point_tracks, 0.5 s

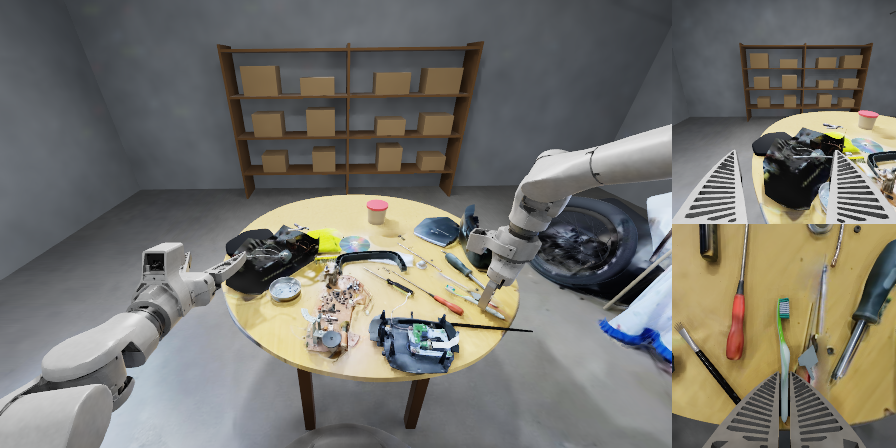R 406 218 746, -5 83 55, 71 -36 61, 10. L -282 78 637, 1 -28 96, 100 0 -1, 118. Base. Camera 590, -1 -86 -51
0: (500.5, 271.1, 0.679)
1: (481.7, 306.1, 0.737)
2: (485.8, 300.3, 0.754)
10: (189.0, 282.1, 0.522)
11: (245.4, 257.0, 0.636)
12: (186.8, 257.2, 0.638)
base: (0.000, 0.000, 0.000)

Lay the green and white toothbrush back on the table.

0: (500.9, 272.0, 0.678)
1: (481.3, 308.4, 0.731)
2: (487.1, 300.0, 0.757)
10: (189.0, 282.0, 0.522)
11: (245.4, 257.0, 0.636)
12: (186.8, 257.2, 0.637)
